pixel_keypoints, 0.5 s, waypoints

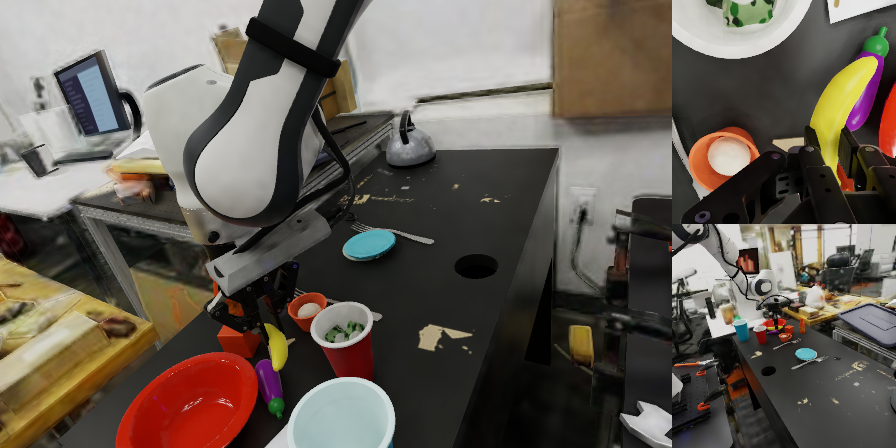R -90 148 583, 21 86 46, -76 44 -47, 20. Camera 445, -22 -86 -46

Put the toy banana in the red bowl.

R299606362355699388342718398
